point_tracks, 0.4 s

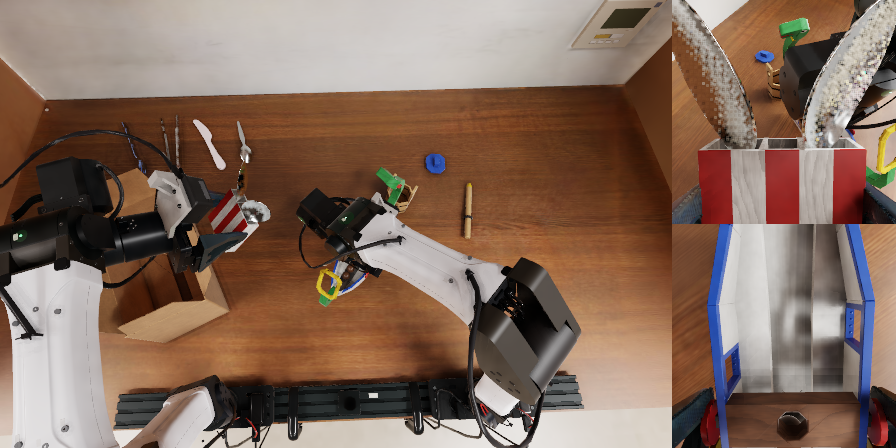R 58 47 745, 20 10 98, 83 51 -22, 76. L -155 -9 529, 78 -20 59, 47 82 -34, 66. Camera 793, 0 -36 -93
0: (355.6, 244.2, 0.628)
1: (344.6, 234.8, 0.755)
2: (383.9, 259.2, 0.734)
10: (140.2, 236.1, 0.457)
11: (241.3, 242.4, 0.514)
12: (219.7, 194.9, 0.543)

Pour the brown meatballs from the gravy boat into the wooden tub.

0: (356.7, 240.5, 0.622)
1: (353.5, 235.2, 0.744)
2: (375.8, 249.1, 0.734)
10: (140.2, 236.1, 0.458)
11: (240.4, 240.8, 0.515)
12: (220.4, 196.5, 0.542)
